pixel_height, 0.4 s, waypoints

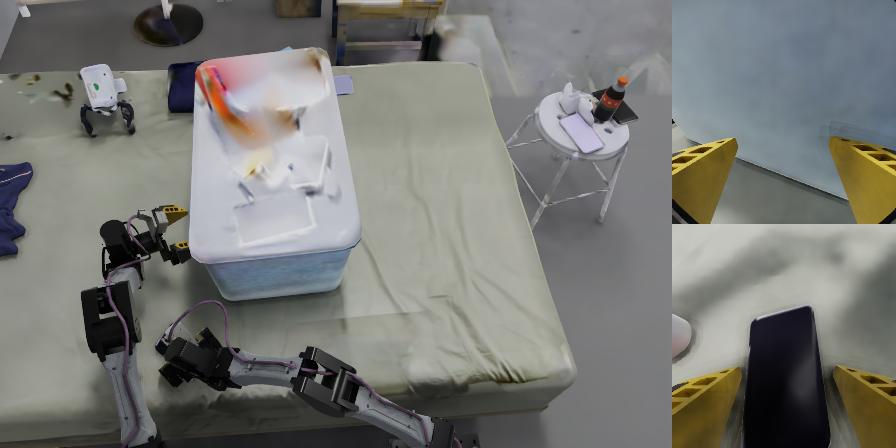R -324 1341 502, -54 69 49, 67 -2 75, 92. L -326 1201 778, 90 0 44, 44 -2 -90, 94. Camera 1354, 3 83 55, 100 -4 0

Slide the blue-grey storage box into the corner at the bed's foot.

R187352044498498500502
